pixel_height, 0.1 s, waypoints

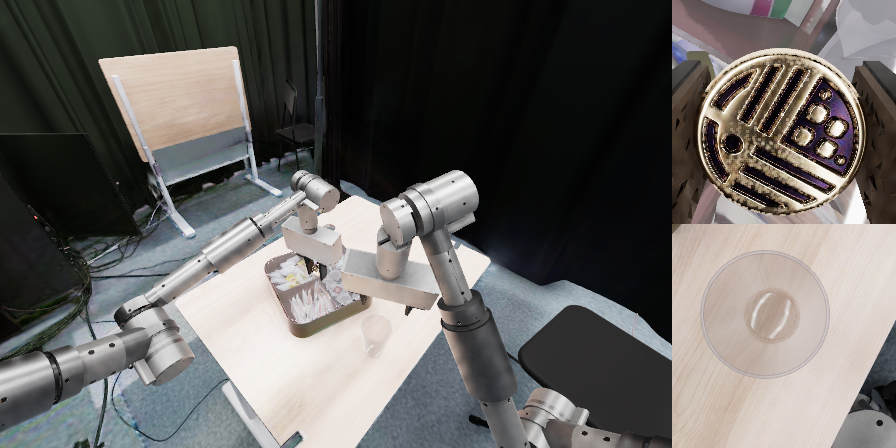R 99 471 361, 10 93 34, 95 0 -30, 78. L -53 592 559, 6 99 9, 86 -1 -52, 33. Base. Camera 675, 0 61 80, 100 0 0

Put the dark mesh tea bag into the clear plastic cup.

R386303203500500500500 L316269094500500499467 B500500500
